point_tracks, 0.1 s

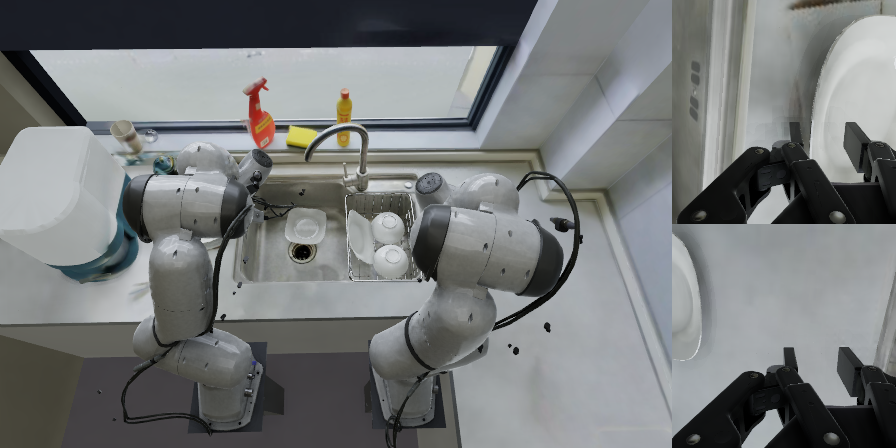R 358 39 1248, 37 41 83, -92 24 30, 40. L -394 -23 1330, -55 48 69, -82 -13 -56, 40. Camera 1421, 1 -46 -89
0: (442.3, 220.7, 1.148)
1: (457.4, 234.1, 1.239)
2: (438.5, 238.4, 1.256)
10: (233.6, 198.9, 1.248)
11: (211.8, 216.0, 1.313)
12: (229.1, 218.4, 1.347)

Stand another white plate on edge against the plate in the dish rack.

0: (452.7, 223.0, 1.145)
1: (469.3, 234.8, 1.233)
2: (450.2, 239.5, 1.254)
10: (233.3, 198.5, 1.251)
11: (211.5, 215.5, 1.316)
12: (228.7, 218.0, 1.350)
